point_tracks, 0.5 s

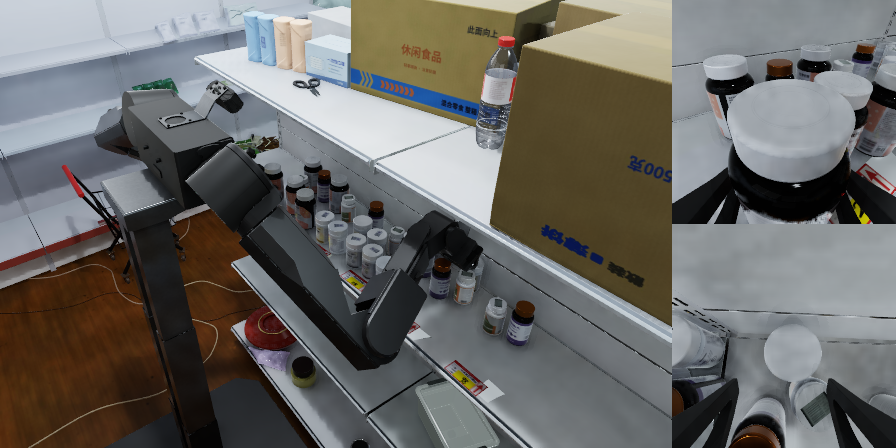R 307 82 1231, 48 43 76, 62 45 -64, 69. L -193 -128 1600, 98 13 17, 7 56 -83, 62. Camera 870, 0 -83 -56
0: (447.0, 237.3, 1.139)
1: (448.4, 248.9, 1.260)
2: (477.1, 266.8, 1.202)
10: (236.4, 177.8, 1.580)
11: (274.3, 189.9, 1.566)
12: (275.2, 177.2, 1.634)

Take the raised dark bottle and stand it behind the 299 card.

0: (452.3, 238.7, 1.145)
1: (454.3, 250.7, 1.265)
2: (482.3, 269.4, 1.205)
10: (240.3, 181.4, 1.593)
11: (278.3, 189.8, 1.598)
12: (278.4, 183.4, 1.632)
